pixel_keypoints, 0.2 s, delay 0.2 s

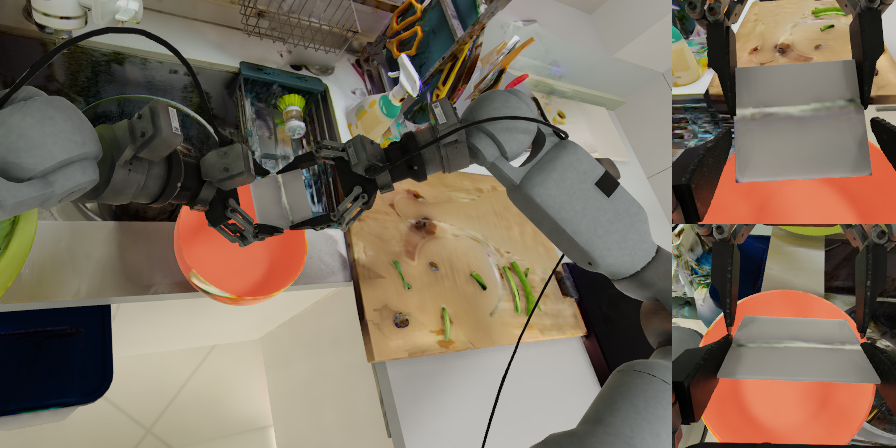R -68 -33 653, -94 30 14, -25 -91 32, 84. L -85 -29 651, 57 13 81, 25 91 -32, 85. Camera 918, 47 -41 -78

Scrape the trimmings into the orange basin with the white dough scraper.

R534422500459505505446423496 L370445500448531496430413504
